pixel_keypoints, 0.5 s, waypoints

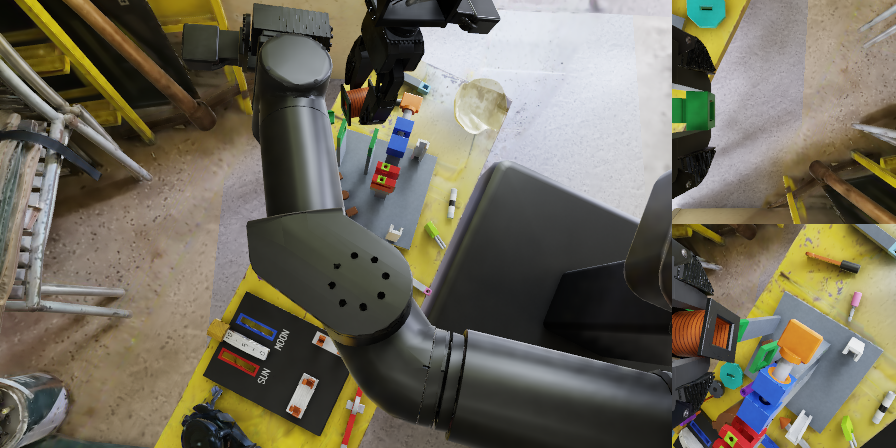R 36 -188 738, -27 38 89, 26 91 -31, 42. L -111 -184 796, -22 17 96, 1 -98 17, 34. Camera 913, 0 -20 -98

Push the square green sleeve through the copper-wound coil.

R550224544522321509524333519 L448287526443322520439337527
